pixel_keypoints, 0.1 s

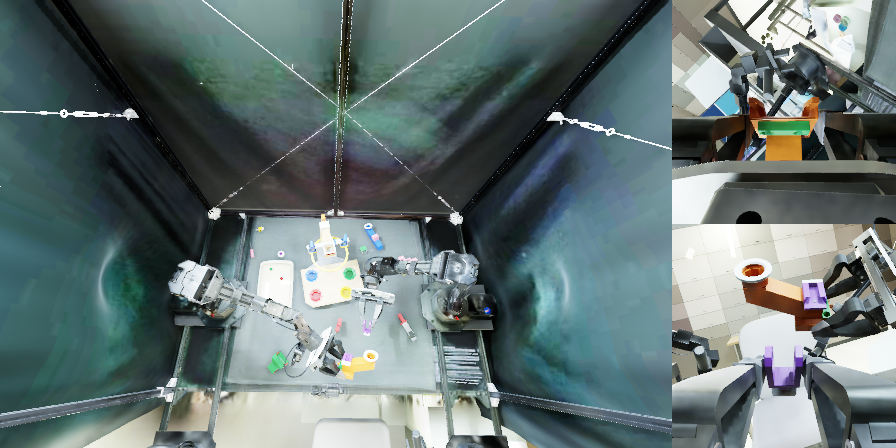R 106 333 943, -25 74 -63, -96 -8 28, 23. L 27 448 867, 67 74 5, 28 -31 91, 47. Camera 1240, 2 -44 -90

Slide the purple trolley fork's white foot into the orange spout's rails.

R535604489532653491526651484 L483675500509712478508721524
